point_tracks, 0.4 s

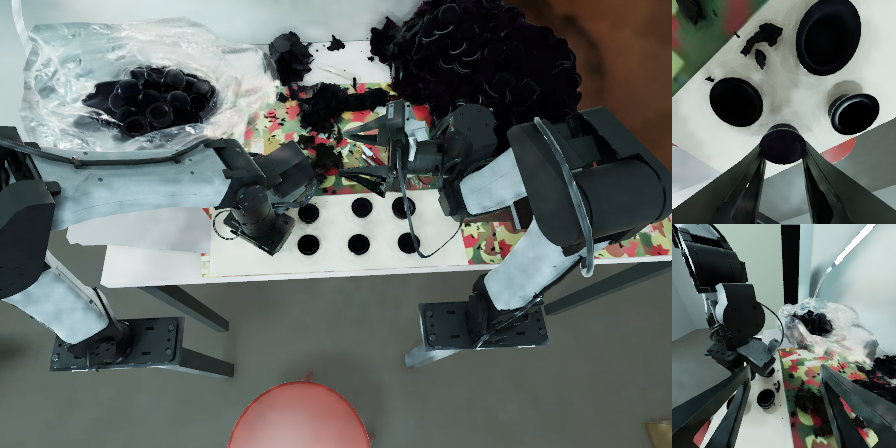R 23 -114 654, -100 -7 4, 8 -91 41, 73. L -122 29 735, 3 39 92, 86 46 -22, 39. Camera 719, 0 -39 -92
0: (425.1, 157.9, 0.649)
1: (348.2, 177.9, 0.635)
2: (352.2, 129.8, 0.673)
10: (254.6, 212.8, 0.625)
11: (282.2, 247.9, 0.729)
12: (255.2, 232.6, 0.741)

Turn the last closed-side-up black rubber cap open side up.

0: (425.0, 157.9, 0.649)
1: (348.1, 178.3, 0.635)
2: (352.1, 129.6, 0.674)
10: (248.9, 219.7, 0.632)
11: (276.6, 258.8, 0.733)
12: (239.3, 238.2, 0.746)
